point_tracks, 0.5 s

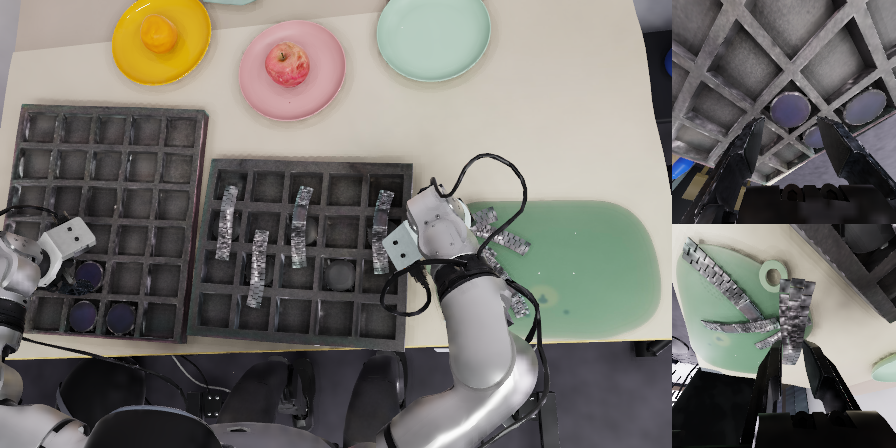R 175 9 789, 36 14 92, -46 -84 30, 21. L -418 82 893, 16 23 96, 65 71 -27, 57. Camera 867, -16 -22 -96
0: (442.4, 218.3, 0.679)
1: (465.5, 242.6, 0.783)
2: (450.4, 218.4, 0.795)
10: (26.9, 262.6, 0.778)
11: (91.2, 292.0, 0.883)
12: (66.2, 257.2, 0.904)

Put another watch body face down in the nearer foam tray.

0: (396.9, 239.8, 0.669)
1: (423.1, 251.2, 0.778)
2: (408.1, 237.2, 0.786)
10: (27.1, 262.5, 0.778)
11: (91.6, 292.2, 0.883)
12: (66.2, 256.9, 0.904)
